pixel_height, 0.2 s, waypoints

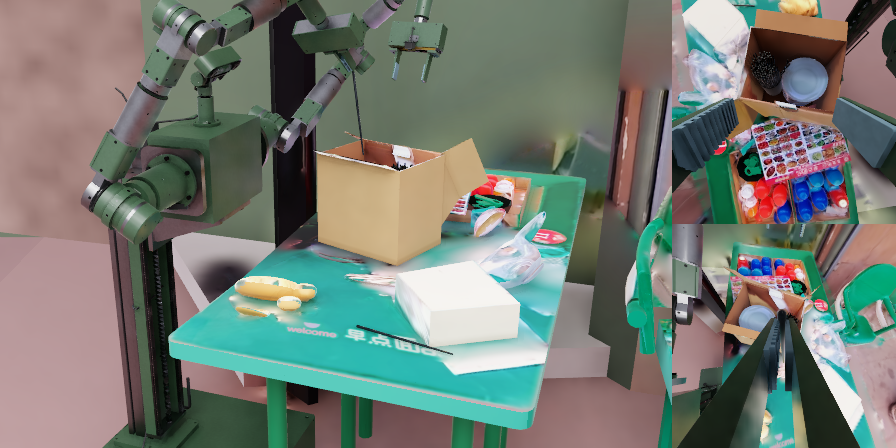R 33 305 1970, 44 71 55, 87 -18 -46, 5. L 207 382 2262, -20 90 -39, -87 1 49, 86. Camera 847, 0 34 94, 100 0 0

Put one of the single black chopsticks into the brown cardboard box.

R371060542510509504495 L409076466500500500501
